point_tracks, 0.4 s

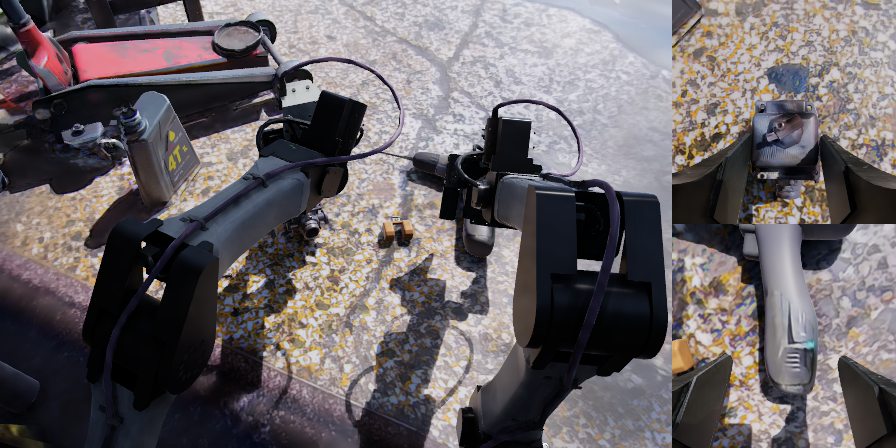R 239 -19 885, 15 -9 99, 98 15 -13, 87. L -62 -82 859, -29 -29 91, 94 -24 23, 56. Camera 750, 0 -63 -77
0: (491.3, 218.4, 0.766)
1: (448.4, 208.0, 0.892)
2: (514.4, 217.3, 0.878)
10: (316.6, 189.9, 0.750)
11: (319.6, 167.5, 0.868)
12: (274.2, 178.0, 0.851)

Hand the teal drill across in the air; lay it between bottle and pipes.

0: (492.4, 212.6, 0.759)
1: (449.3, 199.1, 0.884)
2: (515.9, 208.5, 0.870)
10: (319.2, 197.3, 0.759)
11: (309.5, 177.4, 0.872)
12: (289.1, 182.3, 0.865)
